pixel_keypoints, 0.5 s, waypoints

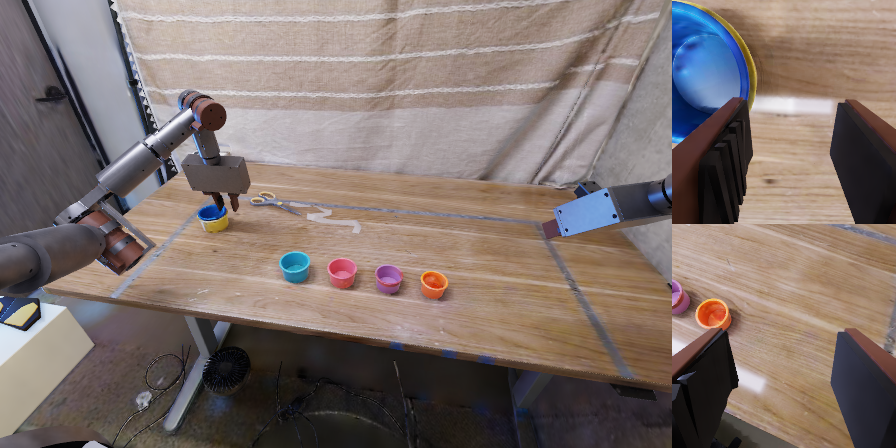R 375 5 523, -14 26 96, 98 -13 17, 42. L -295 -52 873, 2 71 71, 99 7 -11, 34. Base. Head 20 36. Camera 558, 0 -81 -58

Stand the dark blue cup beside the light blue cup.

R804470500712508501742501499 L359407520381462522366462517 B500500504
